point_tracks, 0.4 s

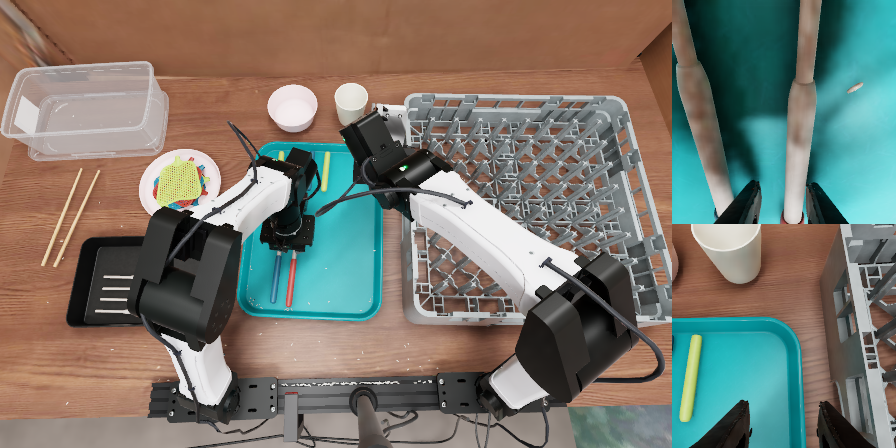R 85 -130 710, 6 -36 93, 100 7 -4, 31. L -95 53 798, 0 52 86, 100 5 -3, 23. Camera 793, -1 -33 -94
0: (384.0, 170.4, 0.598)
1: (367.2, 155.3, 0.711)
2: (393.7, 156.9, 0.709)
10: (285.8, 219.0, 0.696)
11: (302.1, 248.9, 0.798)
12: (282.1, 247.8, 0.799)

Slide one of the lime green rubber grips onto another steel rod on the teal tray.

0: (384.0, 170.4, 0.598)
1: (367.2, 155.4, 0.711)
2: (393.9, 157.0, 0.709)
10: (286.5, 207.5, 0.674)
11: (303.1, 239.8, 0.776)
12: (282.6, 238.7, 0.777)
